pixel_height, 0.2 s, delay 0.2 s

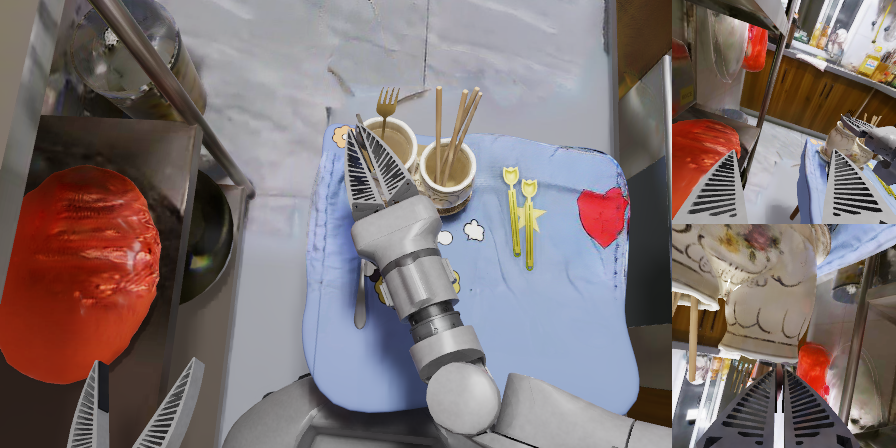R -19 668 265, -33 16 93, -92 17 -35, 8. L -257 627 -18, 9 38 92, 95 -30 3, 119. Camera 857, -7 97 22, 100 7 0

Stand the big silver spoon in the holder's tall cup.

R361140184500500502492
